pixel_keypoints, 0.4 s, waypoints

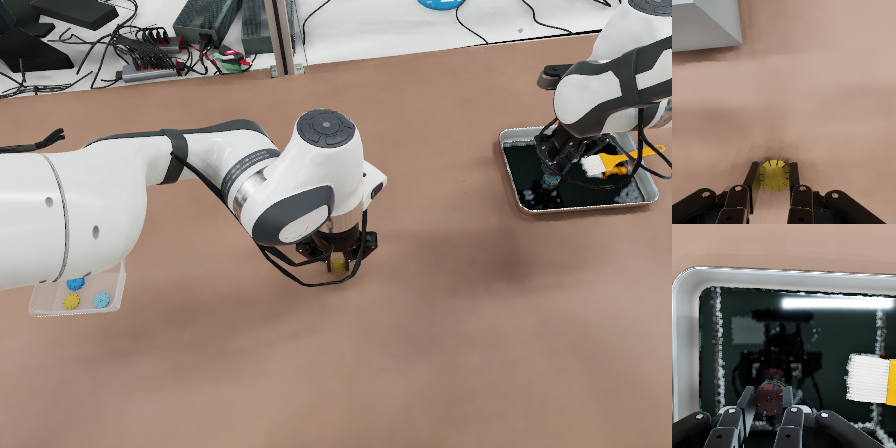R 426 -113 941, 1 51 86, 99 -11 6, 28. L 4 70 867, 5 51 86, 100 -5 -3, 28. Camera 799, -4 -52 -85

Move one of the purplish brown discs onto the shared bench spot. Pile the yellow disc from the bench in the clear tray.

R706359442669429448698424448 L436482417455539427438541427
